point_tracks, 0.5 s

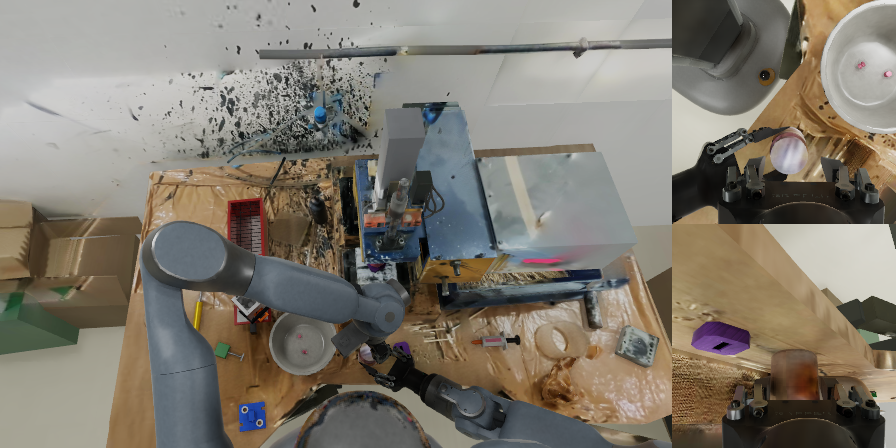R 82 331 1136, -73 -23 65, -57 72 -39, 52. L 76 293 1066, 1 47 88, -61 -70 38, 62. Camera 1187, 1 -47 -88
0: (407.9, 376.2, 1.058)
1: (376.2, 343.2, 1.150)
2: (360.6, 366.9, 1.122)
10: (370.8, 334.7, 0.960)
11: (357.2, 334.0, 1.081)
12: (379.0, 361.6, 1.050)

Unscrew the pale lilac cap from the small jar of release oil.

0: (407.9, 376.2, 1.058)
1: (371.7, 349.9, 1.142)
2: (365.2, 359.9, 1.130)
10: (375.2, 335.3, 0.961)
11: (360.6, 334.1, 1.082)
12: (382.0, 362.7, 1.051)
